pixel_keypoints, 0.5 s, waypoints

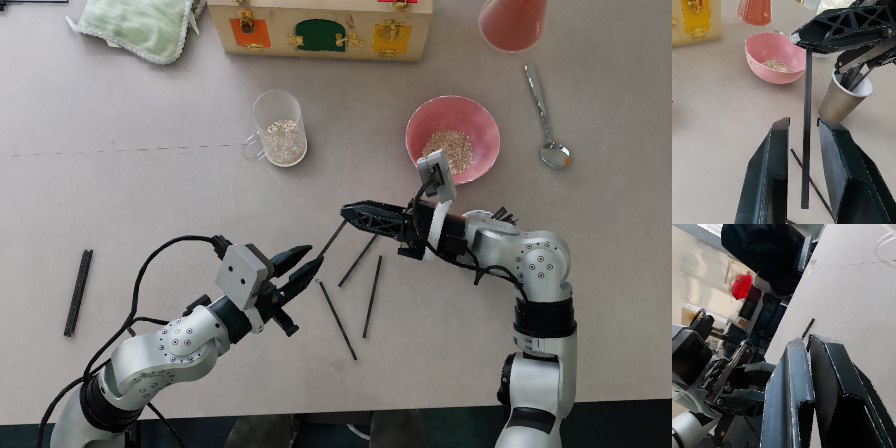R 18 -14 689, -95 -24 19, 24 -20 95, 2. L -31 39 696, 73 -55 42, 69 60 -41, 16. Camera 860, -1 -23 -97

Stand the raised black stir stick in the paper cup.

R682520454576467488582460478 L421645551502574573479545570
